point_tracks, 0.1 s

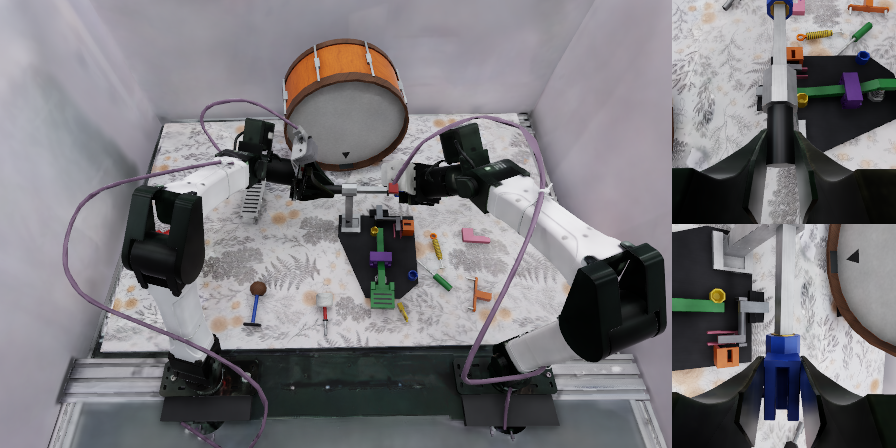R 152 -77 830, -64 2 77, 0 -100 2, 27. L -14 -81 861, 97 14 18, -4 87 -49, 20. Camera 853, -2 -51 -86
0: (452.8, 183.5, 0.738)
1: (405.1, 199.7, 0.830)
2: (405.0, 178.6, 0.831)
10: (277.5, 180.0, 0.840)
11: (329.6, 196.0, 0.851)
12: (330.4, 181.5, 0.871)

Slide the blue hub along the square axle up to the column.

0: (449.1, 183.7, 0.738)
1: (401.7, 199.1, 0.830)
2: (401.6, 179.3, 0.831)
10: (277.5, 180.0, 0.840)
11: (329.7, 194.3, 0.854)
12: (330.3, 183.3, 0.869)
